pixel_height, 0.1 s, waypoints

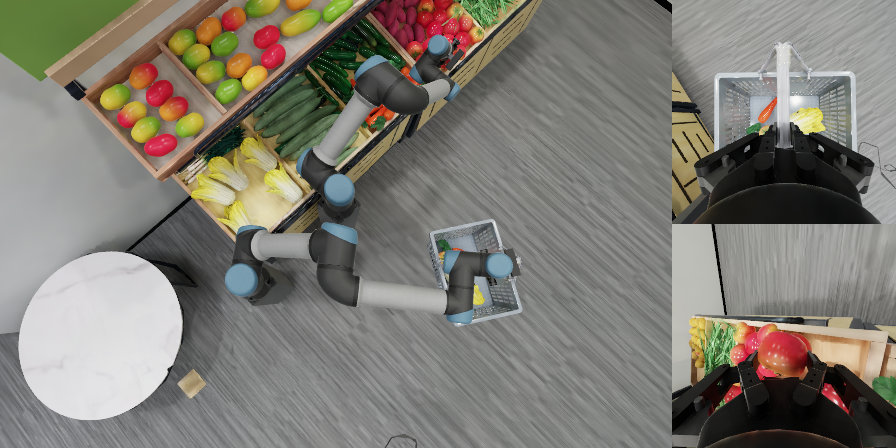R 533 1490 1118, 43 79 42, -57 61 -55, 68. L 555 1331 108, 26 96 5, 20 0 -98, 17. Camera 1839, 0 98 20, 100 0 0

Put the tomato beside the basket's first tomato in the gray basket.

R449055351501500500460 L485268507500500500483
